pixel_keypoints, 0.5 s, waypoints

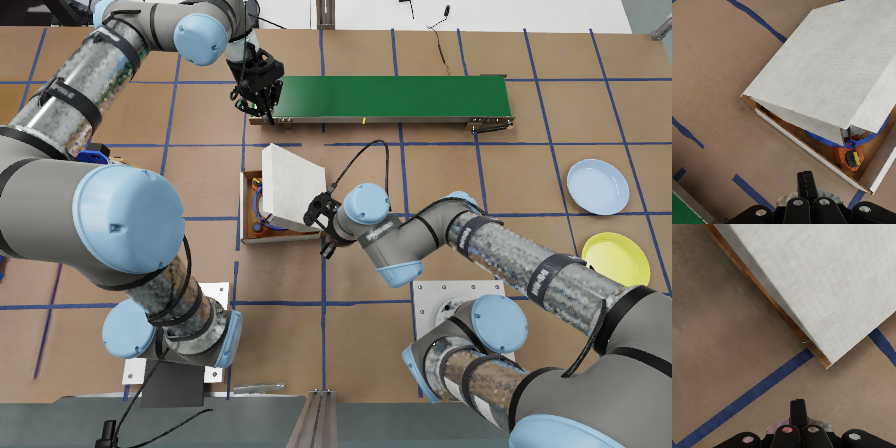R -7 48 932, -18 25 95, 56 -77 31, 0. L -165 -260 890, 19 60 78, -73 62 -29, 1. Camera 987, 1 -31 -95

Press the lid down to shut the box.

R525451578507482560506472559 L419340418442389446443381445
